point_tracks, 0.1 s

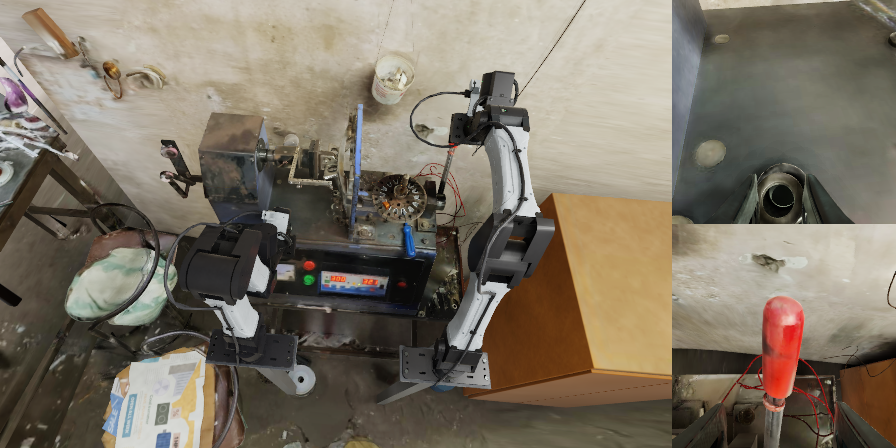R 319 -229 926, 3 -17 99, 100 8 -2, 54. L -144 8 1032, 15 -52 84, 98 17 -7, 24. Camera 1266, 2 -48 -88
0: (480.8, 127.9, 0.808)
1: (449.2, 131.0, 0.927)
2: (478.9, 133.3, 0.925)
10: (271.1, 251.9, 0.931)
11: (291.6, 228.1, 1.030)
12: (276.2, 225.4, 1.033)

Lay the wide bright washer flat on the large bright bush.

0: (480.8, 127.9, 0.808)
1: (448.8, 131.0, 0.927)
2: (479.2, 133.3, 0.926)
10: (272.3, 249.9, 0.936)
11: (291.6, 226.8, 1.037)
12: (278.2, 224.5, 1.040)
